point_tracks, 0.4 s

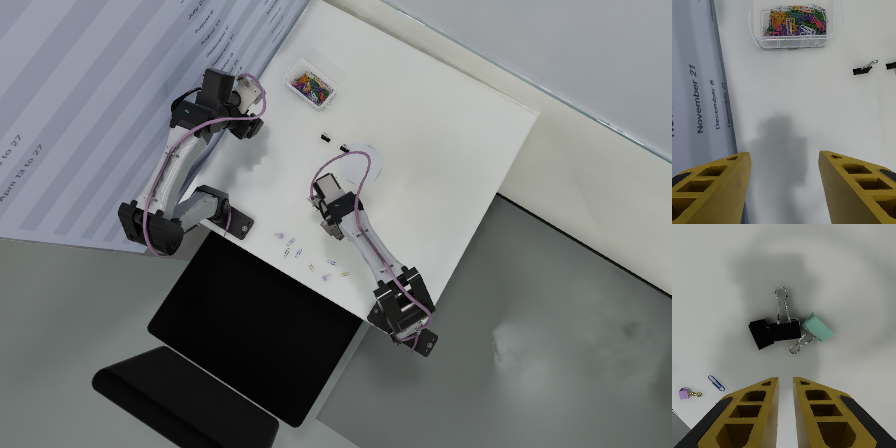R 16 0 1152, -1 13 99, 71 -69 10, 10. L -227 -280 1077, 29 -26 92, 77 63 -7, 49. Camera 1213, 0 -13 -99
0: (343.1, 217.6, 1.033)
1: (338.1, 227.6, 1.151)
2: (345.7, 220.1, 1.154)
10: (223.4, 116.6, 0.966)
11: (258.5, 124.0, 1.075)
12: (238.2, 107.6, 1.079)

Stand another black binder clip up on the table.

0: (342.8, 217.9, 1.033)
1: (338.5, 228.3, 1.150)
2: (345.9, 220.9, 1.153)
10: (222.3, 116.0, 0.960)
11: (258.8, 123.4, 1.067)
12: (238.4, 106.7, 1.073)
